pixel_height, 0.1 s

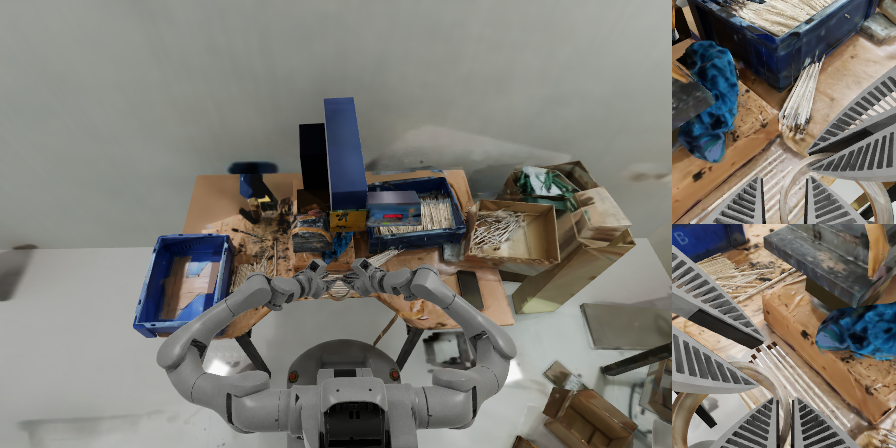R 27 1285 628, -53 74 41, 60 -1 80, 9. L -26 1269 625, 44 74 50, 75 0 -66, 32. Camera 1445, 0 83 56, 100 0 0

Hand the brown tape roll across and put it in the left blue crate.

R345279161500500500495 L331279170500500500501
